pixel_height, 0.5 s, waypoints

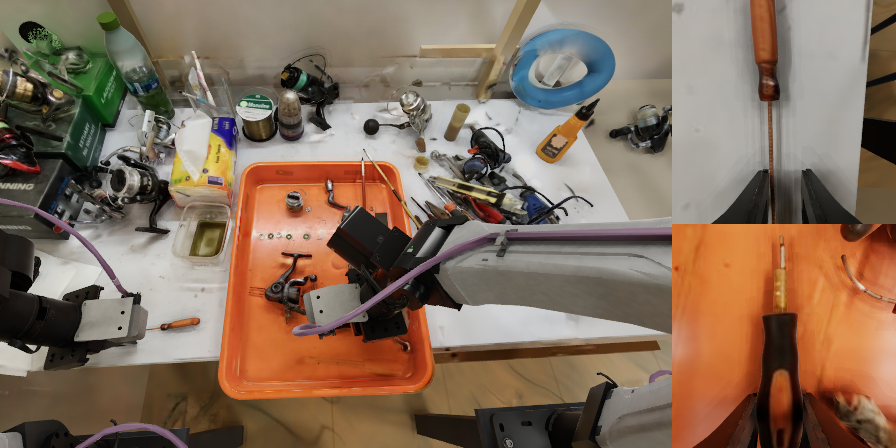R 45 549 123, -28 96 -8, -23 1 97, 21. L -306 552 97, 40 92 3, 13 -3 -99, 16. Camera 567, 2 88 47, 100 -3 0

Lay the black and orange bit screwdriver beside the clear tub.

R354312068517500505479 L118317107479493492501
